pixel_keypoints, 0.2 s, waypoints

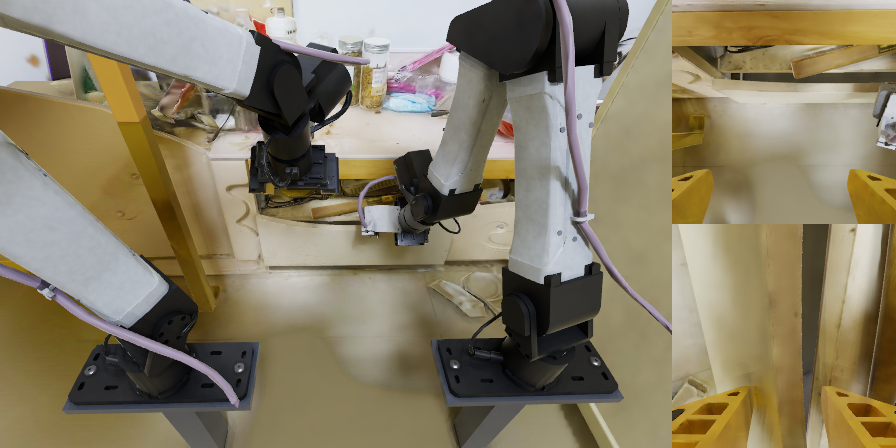R 148 5 748, -2 16 99, -3 -99 16, 38. L -64 -61 557, -3 31 95, 100 0 3, 77. Camera 589, 1 -75 -66

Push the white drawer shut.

R581482505568519505566475505 L454388499491445500430445499
